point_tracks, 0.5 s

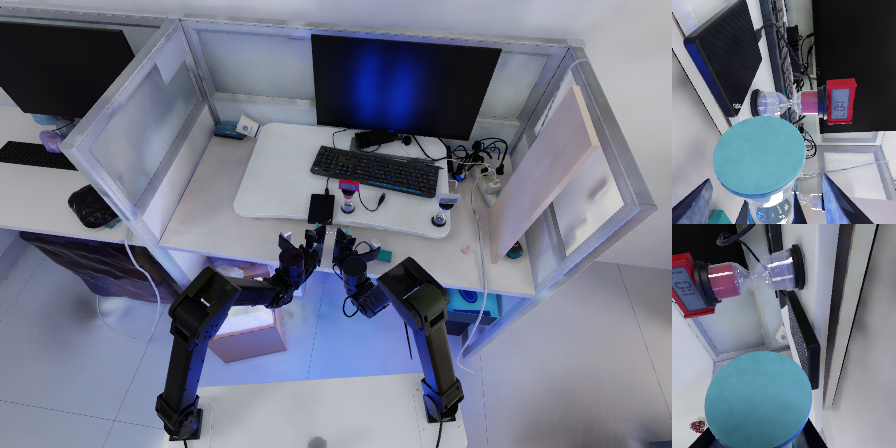R 6 35 1042, -25 -73 64, -12 68 73, 35. L -40 34 1034, 41 -63 66, 14 -67 -73, 65. Camera 989, 0 -57 -82
0: (349.0, 268.2, 0.966)
1: (339.3, 229.6, 1.023)
2: (337.0, 241.5, 1.062)
10: (303.3, 264.1, 0.956)
11: (324.1, 225.9, 1.003)
12: (321.0, 244.5, 1.065)

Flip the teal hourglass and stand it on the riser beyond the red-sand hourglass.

0: (349.0, 268.2, 0.966)
1: (339.0, 231.3, 1.028)
2: (337.4, 239.8, 1.057)
10: (305.4, 261.2, 0.963)
11: (326.3, 224.2, 1.013)
12: (323.2, 241.7, 1.071)
